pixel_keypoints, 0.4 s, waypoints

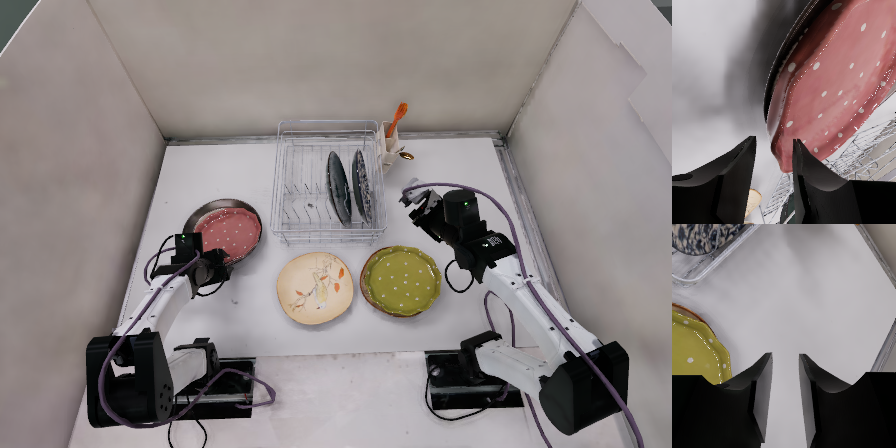R 224 -20 908, -27 -38 89, 66 -74 -12, 23. L -289 102 998, -7 1 100, -23 -97 0, 29. Camera 968, -1 -52 -86

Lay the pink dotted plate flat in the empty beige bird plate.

R621518500589496499599479500 L380562511390543510393566510
